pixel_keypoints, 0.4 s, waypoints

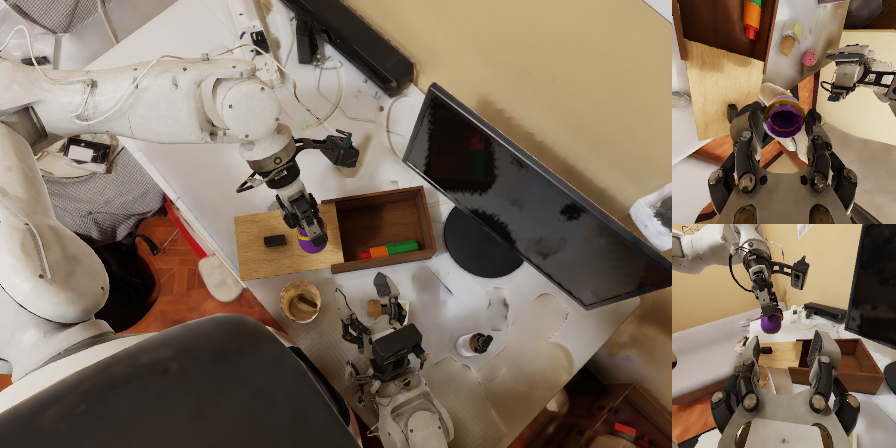R 38 96 843, -36 -93 6, 90 -32 31, 70. L -40 9 867, 35 71 61, 41 47 -78, 55. Camera 1041, 0 -27 -96

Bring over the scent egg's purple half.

R548687503496598497547567499 L456427491490520506483505470
